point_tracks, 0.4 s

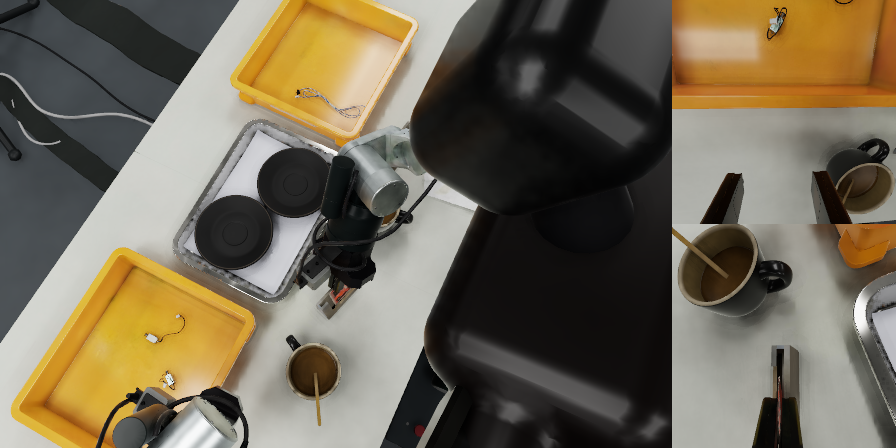R 2 108 898, -20 76 62, -71 -55 44, 3. L -185 307 748, -6 22 97, 44 -87 22, 48. Camera 959, 0 -31 -95
0: (351.5, 234.0, 0.824)
1: (341.4, 286.5, 0.893)
2: (332.7, 279.1, 0.903)
10: (198.7, 440.9, 0.632)
11: (226.2, 403.1, 0.756)
12: (204.1, 445.8, 0.741)

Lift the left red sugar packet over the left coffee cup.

0: (351.8, 234.1, 0.822)
1: (341.1, 286.4, 0.892)
2: (333.3, 279.8, 0.901)
10: (198.7, 440.9, 0.632)
11: (225.8, 404.0, 0.756)
12: (204.5, 444.9, 0.741)
